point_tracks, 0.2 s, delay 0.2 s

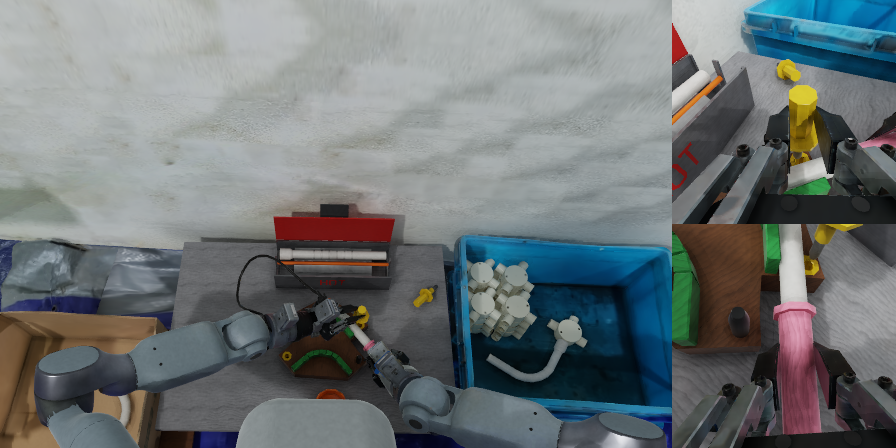R 101 319 1378, -23 -10 97, 75 -65 12, 26. L 58 212 1352, 84 -8 54, 37 82 -44, 19. Camera 1555, 2 -49 -87
0: (393.7, 372.4, 1.261)
1: (370.3, 361.6, 1.375)
2: (384.3, 348.7, 1.380)
10: (317.1, 321.5, 1.288)
11: (363.2, 319.9, 1.344)
12: (357.0, 305.5, 1.361)

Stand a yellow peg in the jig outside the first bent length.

0: (393.7, 372.4, 1.261)
1: (374.3, 357.9, 1.376)
2: (380.4, 352.3, 1.379)
10: (316.8, 323.8, 1.297)
11: (361.2, 318.8, 1.357)
12: (358.0, 311.4, 1.366)
